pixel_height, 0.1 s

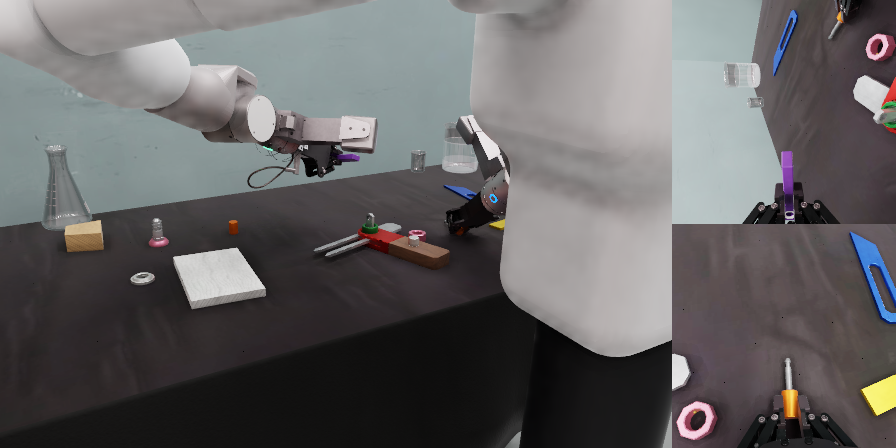R 214 354 971, -23 64 73, 96 1 29, 14. L 3 230 973, 50 42 76, -12 90 -42, 9. Camera 366, 0 34 94, 100 0 0

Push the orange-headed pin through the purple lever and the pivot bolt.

R460213039500500500486 L337158135500500500491
